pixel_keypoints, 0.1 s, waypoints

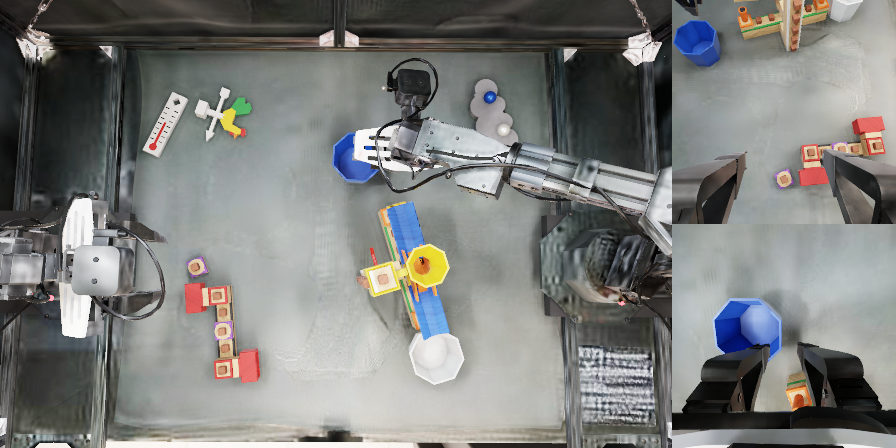R 89 -113 777, -12 -8 99, 99 7 13, 26. L -231 54 589, 57 8 82, 0 100 -10, 58. Camera 864, 1 -10 -100

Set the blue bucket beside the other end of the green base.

R570393503536398501564403503 L225562500322611500324514500
